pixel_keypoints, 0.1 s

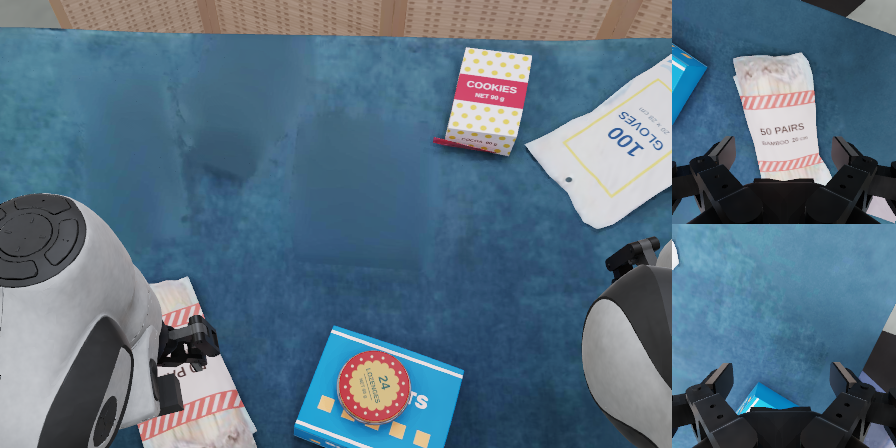R 282 113 675, 0 44 90, 29 86 -42, 85. L -186 149 728, 0 43 90, -97 22 -11, 85. Camera 870, 0 -43 -90

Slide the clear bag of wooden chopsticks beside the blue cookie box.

done
